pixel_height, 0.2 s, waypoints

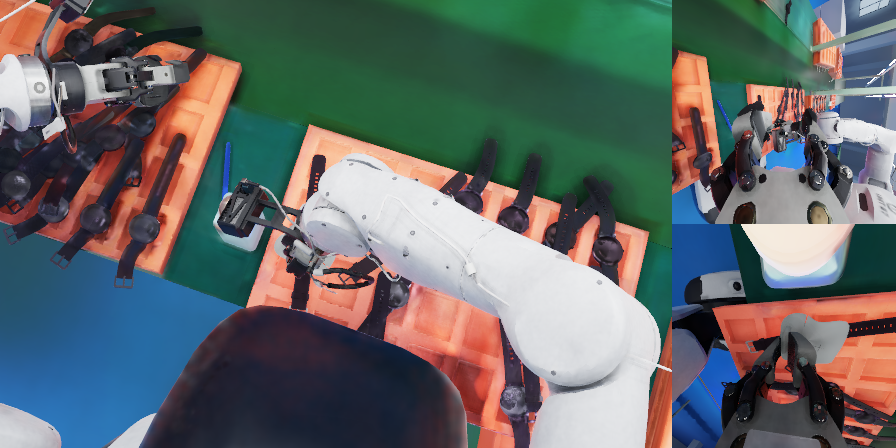R -56 1147 219, -33 94 -5, 40 19 90, 9. L -196 926 393, 82 47 32, 55 -82 -19, 49. Camera 1218, 0 97 22, 100 0 0

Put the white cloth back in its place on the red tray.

R298251100493504504491 L170076293500500500501
